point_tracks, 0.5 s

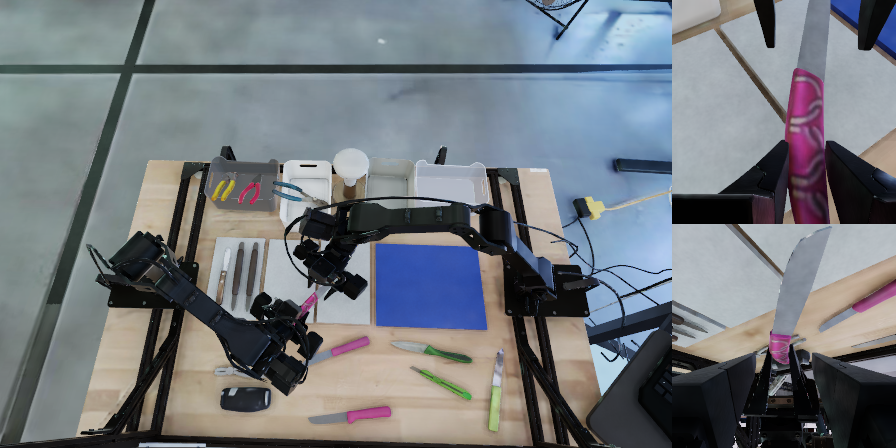R -40 156 935, -39 78 48, 79 56 -26, 45. L -80 208 943, 45 -27 85, 80 55 -25, 19. Camera 1024, 0 -43 -90
0: (339.1, 252.1, 0.877)
1: (308.3, 282.0, 0.943)
2: (329.7, 298.6, 0.926)
10: (272.4, 337.5, 0.841)
11: (308.7, 316.6, 0.938)
12: (295.8, 306.6, 0.948)

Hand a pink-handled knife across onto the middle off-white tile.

0: (365.5, 274.7, 0.871)
1: (328.4, 296.8, 0.941)
2: (346.4, 318.3, 0.919)
10: (263.6, 332.4, 0.849)
11: (289.8, 305.8, 0.955)
12: (282.4, 302.5, 0.958)
